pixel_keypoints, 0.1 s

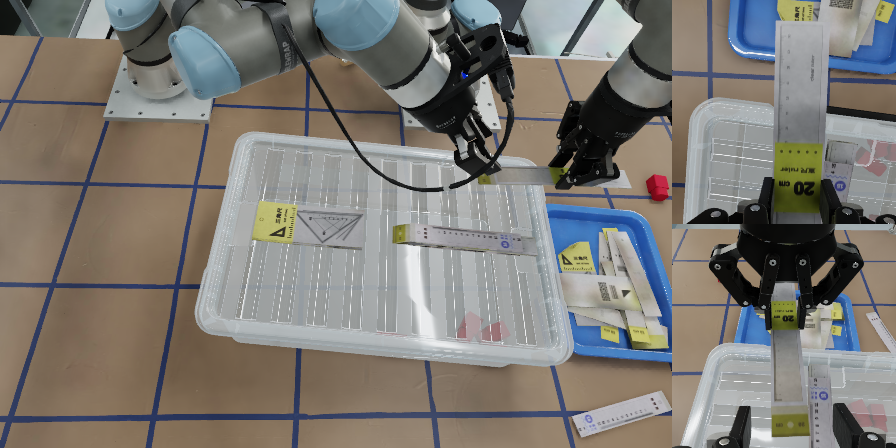R 217 -105 620, 66 36 66, 2 87 -49, 59. L 348 -78 670, -7 49 87, 3 87 -49, 34. Camera 830, 6 -49 -87

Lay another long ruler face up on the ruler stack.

R625345536657372531670441531 L771343500728441505720408496
